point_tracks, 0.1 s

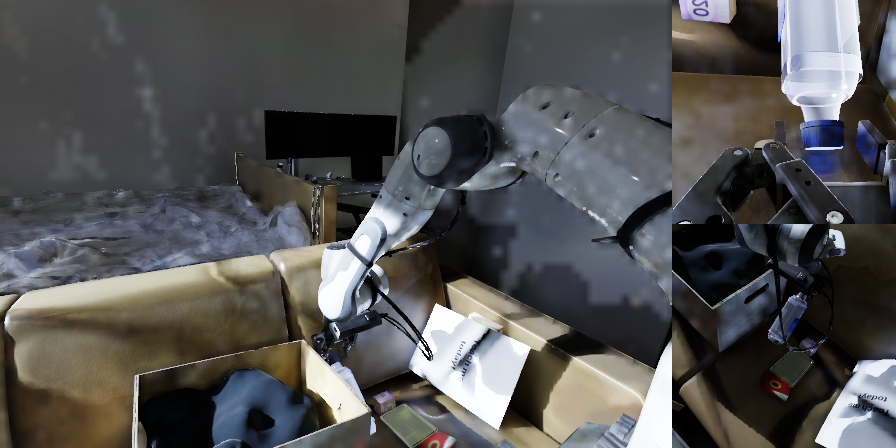R -2 377 917, -3 95 32, -86 14 -50, 56. Camera 470, 2 -96 -29
0: (336.7, 321.8, 0.879)
1: (346.6, 353.6, 0.936)
2: (323.4, 363.0, 0.899)

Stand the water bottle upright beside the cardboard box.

0: (335.7, 324.5, 0.884)
1: (345.2, 355.9, 0.942)
2: (322.0, 364.8, 0.905)
